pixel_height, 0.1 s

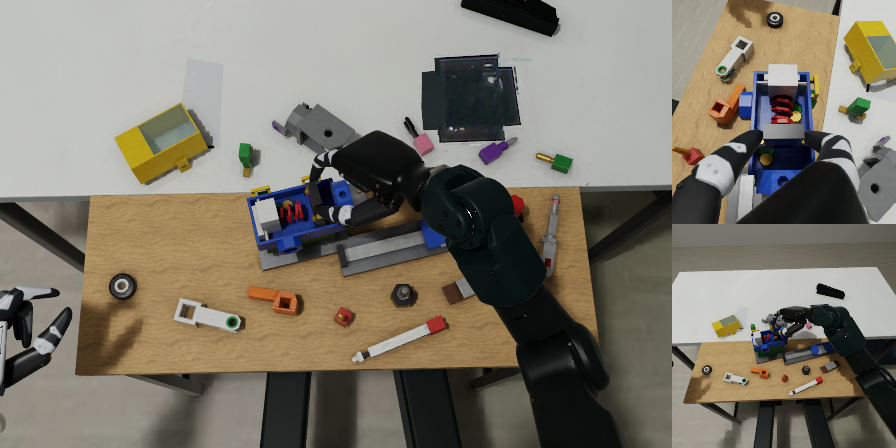R -24 849 299, -70 70 -14, -24 -4 97, 31, tips 8 70 188, 24 121 186, 7 87 132, -14 98 127, -34 112 121. L -310 789 149, 83 0 56, -46 -55 70, 17, tips 11 105 180, 1 132 194, 15 94 146, 37 102 140, 57 114 131. Camera 1017, 0 96 29, 100 0 0

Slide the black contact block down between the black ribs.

R317197163499499500469i500500500r500500500 L063302228500500500503t500500500i500499500
